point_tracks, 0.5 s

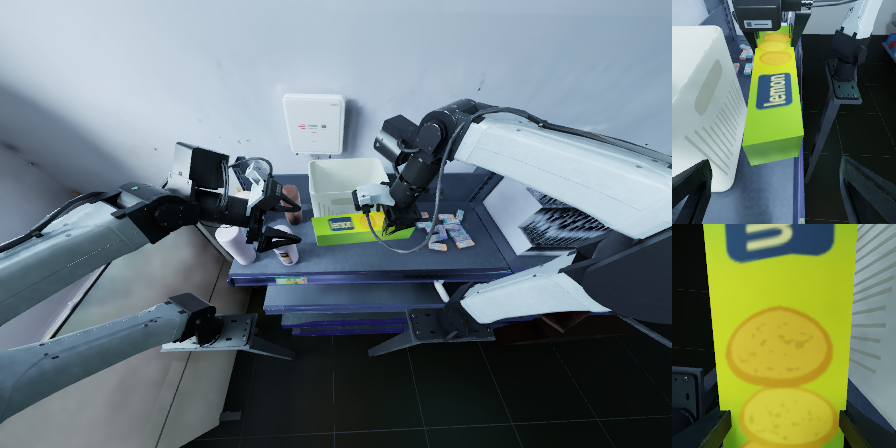R 116 0 463, -23 60 76, -12 -80 59, 52. L -90 -3 410, 89 18 42, 12 80 -58, 84. Camera 553, 2 -61 -79
0: (409.0, 187.0, 0.371)
1: (387.3, 236.0, 0.441)
2: (379.4, 212.8, 0.484)
10: (233.0, 211.0, 0.360)
11: (294.3, 242.9, 0.380)
12: (294.9, 204.7, 0.441)

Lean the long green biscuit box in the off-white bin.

0: (408.8, 187.0, 0.372)
1: (385.9, 232.2, 0.448)
2: (380.4, 216.1, 0.478)
10: (258.8, 213.6, 0.376)
11: (315.4, 244.8, 0.400)
12: (312.5, 208.8, 0.463)
